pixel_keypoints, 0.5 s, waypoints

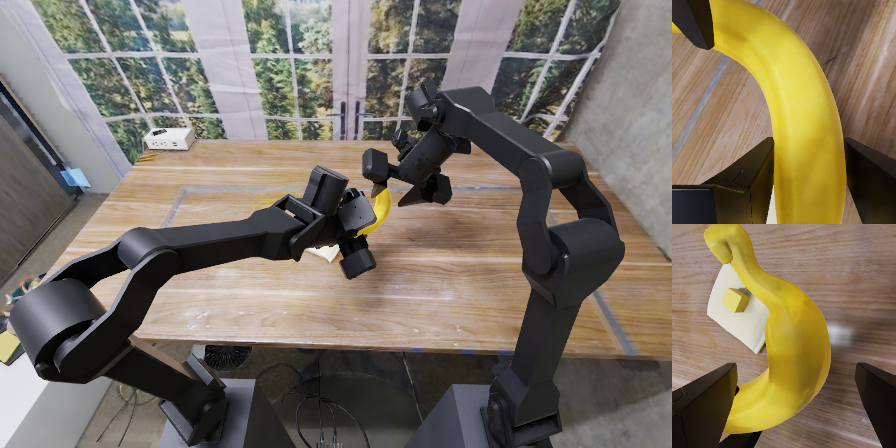R 109 -54 671, -40 50 77, 92 26 31, 62. L 47 8 666, 53 -2 85, 40 88 -23, 29. Camera 626, -2 -68 -73

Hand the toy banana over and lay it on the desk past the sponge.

R582418526530460522564479524 L491509500524513505521499495
